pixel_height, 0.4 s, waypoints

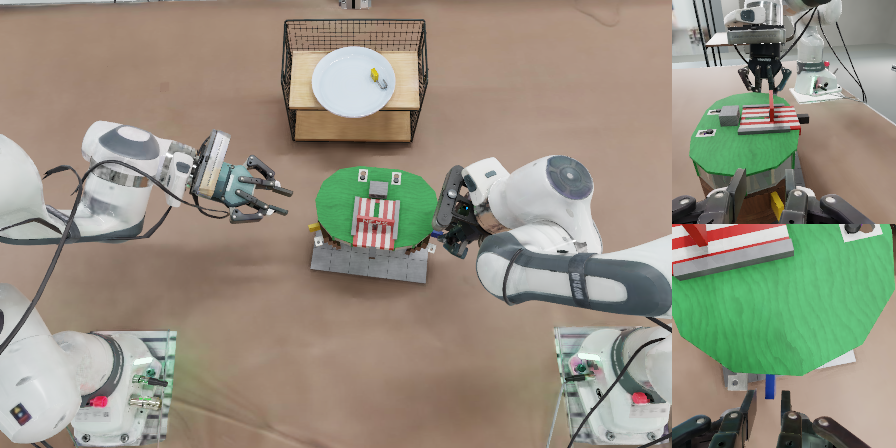R 201 922 294, -27 96 12, 33 -2 94, 22. L -126 841 332, 91 37 -18, -20 1 -98, 31. Camera 1065, -3 95 32, 100 3 0

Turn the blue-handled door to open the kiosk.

R442235125500500499493 L283203223500499500499
